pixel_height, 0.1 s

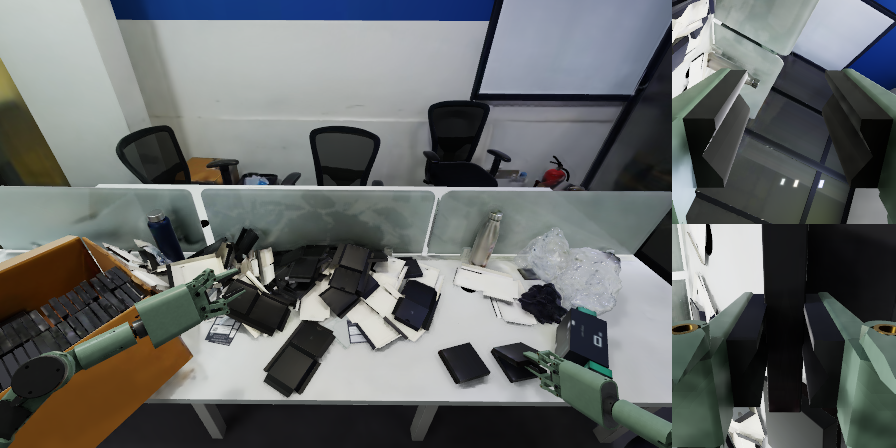R 524 747 422, -15 58 80, 10 81 -57, 14. L -240 516 487, 72 8 69, -27 -89 38, 35. Base. Camera 821, 0 58 82, 100 0 0

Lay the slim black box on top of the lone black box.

R531363067501500500515 L235282305500500500501
